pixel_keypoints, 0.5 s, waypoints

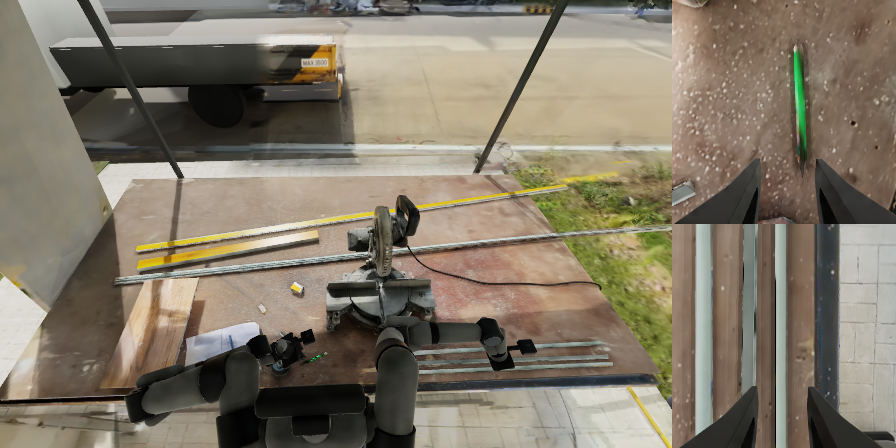R 573 474 1019, 49 58 65, 3 73 -68, 25. L -127 476 1079, 45 47 76, 36 68 -64, 29. Camera 1187, -1 -68 -73

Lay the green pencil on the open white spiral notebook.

R659688499660691503667715497 L452691496473708496467685502
